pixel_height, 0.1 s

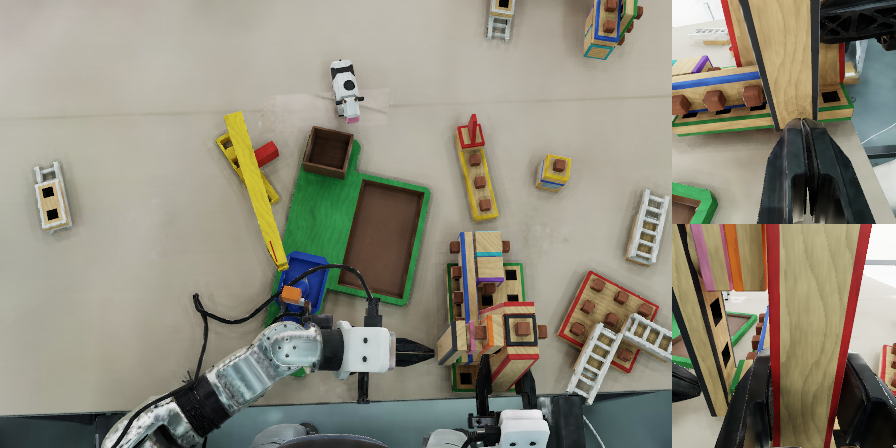R 188 846 110, -1 1 100, 100 -1 1, 31. L 106 878 118, 97 24 0, -3 11 -99, 1. Camera 928, 0 95 31, 100 0 0

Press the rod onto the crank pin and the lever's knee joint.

R501358081500500500469 L417354050499499500501
